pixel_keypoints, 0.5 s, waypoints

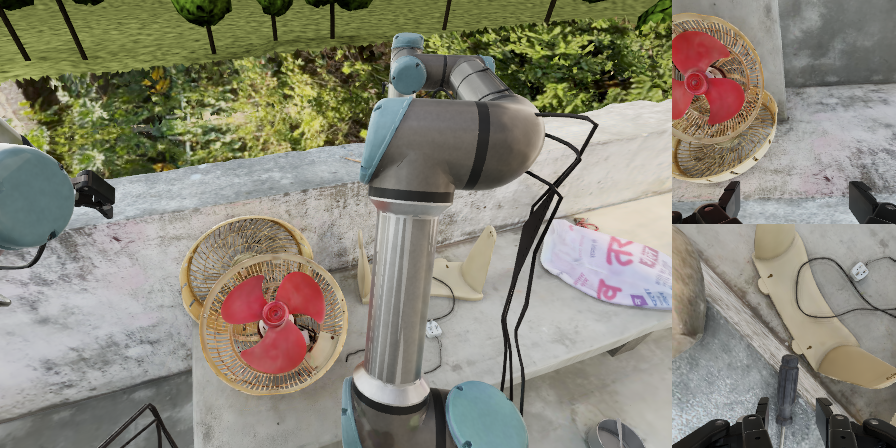R 176 -208 1004, 0 76 65, -45 58 -68, 42. L -412 -10 532, -10 41 91, -97 16 -18, 88. Camera 937, 0 -76 -65

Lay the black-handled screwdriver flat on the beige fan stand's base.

R561363531560411525553423533
